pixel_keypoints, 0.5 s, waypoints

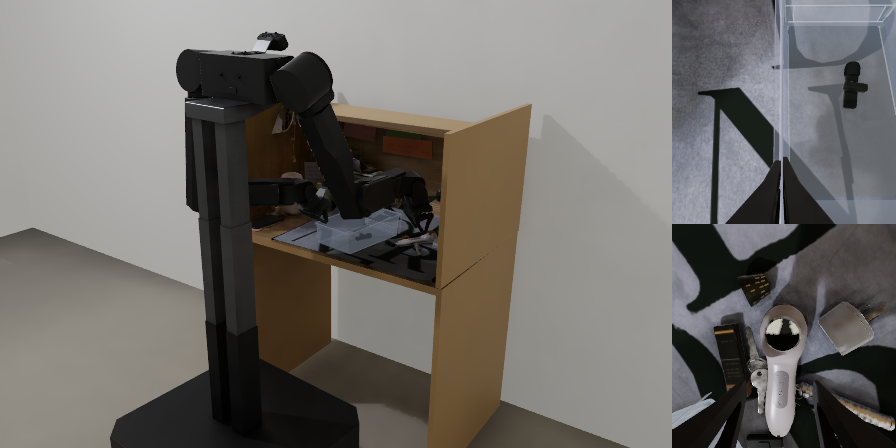R 278 12 2118, 20 85 49, 35 41 -84, 51. L -36 -13 2140, 43 59 69, 71 24 -65, 1. Base. Camera 795, 0 -94 -34

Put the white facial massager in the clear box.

R578477507577515508588530504 L473461500490494502488494499 B500500500
